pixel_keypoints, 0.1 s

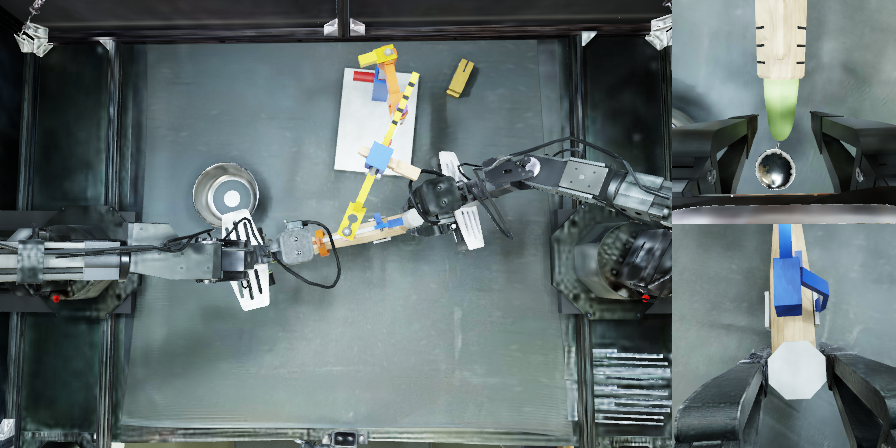R 120 -6 755, -68 29 67, -25 -96 15, 28. L -124 61 799, 20 7 98, 24 96 -11, 39. Camera 855, -2 -8 -100

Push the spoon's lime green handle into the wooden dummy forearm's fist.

R637458500575503503571485497 L401553500434578500426524500
